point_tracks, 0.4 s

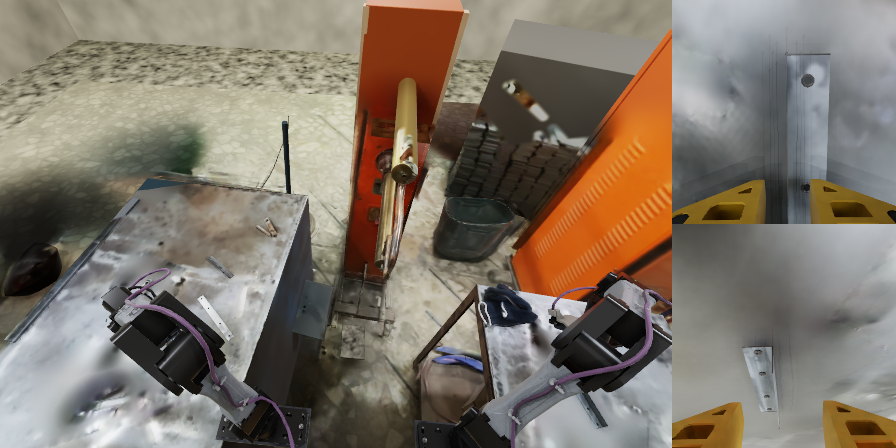R 614 350 756, 6 91 41, 98 -12 13, 33. L -457 306 824, -17 50 85, 69 -55 46, 15. Camera 852, 2 -65 -76
0: (596.2, 327.0, 0.707)
1: (572.8, 366.2, 0.752)
2: (591.2, 362.3, 0.759)
10: (152.7, 327.2, 0.722)
11: (173.9, 331.8, 0.832)
12: (161.7, 341.1, 0.816)

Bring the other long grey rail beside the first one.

0: (593.6, 339.2, 0.719)
1: (568.8, 376.8, 0.764)
2: (586.2, 373.3, 0.773)
10: (150.2, 325.0, 0.711)
11: (172.1, 329.7, 0.822)
12: (159.3, 339.4, 0.805)
